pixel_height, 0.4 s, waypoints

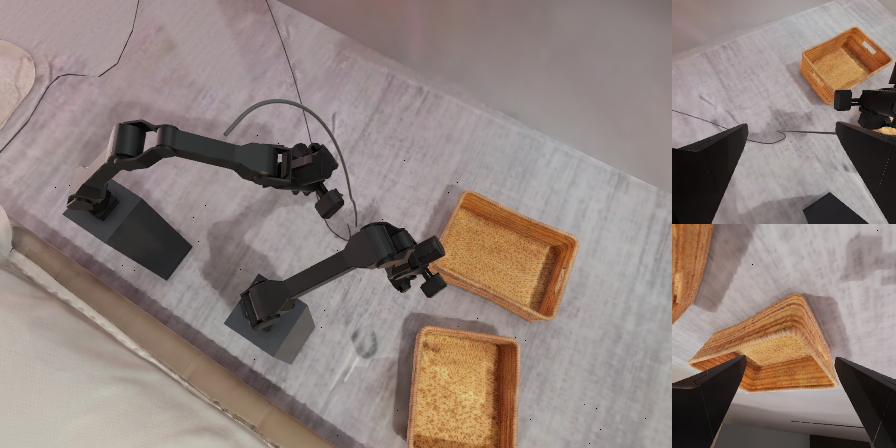R 260 1313 323, 48 86 19, -52 11 85, 79. L -14 1043 460, 54 80 27, 52 -7 -85, 80. Camera 1539, 0 95 32, 100 0 0

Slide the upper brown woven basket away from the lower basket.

done
